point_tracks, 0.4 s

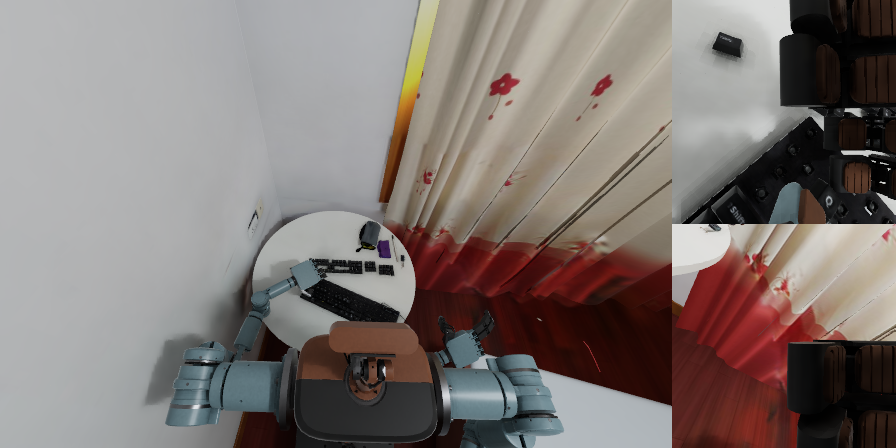R 473 381 1036, 0 -21 98, -100 1 0, 144, tips -79 -43 124, -125 -203 92, -100 -217 87, -14 -82 62, 6 -92 53. L -102 269 1244, -20 43 88, 60 -66 46, 17, tips -71 83 99, -70 111 106, -46 116 103, -12 82 61, 8 92 54. Camera 1176, 1 -64 -77
0: (473.2, 341.7, 0.918)
1: (478.8, 321.7, 1.036)
2: (436.5, 322.2, 1.036)
3: (-0.079, -0.043, 0.124)
4: (-0.125, -0.203, 0.092)
5: (-0.100, -0.217, 0.087)
6: (-0.014, -0.082, 0.062)
7: (0.006, -0.092, 0.053)
10: (317.7, 274.9, 1.138)
11: (316.6, 278.6, 1.252)
12: (311.5, 284.6, 1.235)
13: (-0.071, 0.083, 0.099)
14: (-0.070, 0.111, 0.106)
15: (-0.046, 0.116, 0.103)
16: (-0.012, 0.082, 0.061)
17: (0.008, 0.092, 0.054)

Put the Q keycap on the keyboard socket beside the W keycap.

0: (473.2, 341.7, 0.918)
1: (478.7, 321.6, 1.036)
2: (436.5, 322.2, 1.036)
4: (-0.126, -0.204, 0.092)
5: (-0.101, -0.217, 0.086)
10: (317.8, 275.6, 1.143)
11: (316.4, 279.3, 1.256)
12: (311.6, 285.0, 1.240)
13: (-0.072, 0.083, 0.100)
15: (-0.046, 0.115, 0.103)
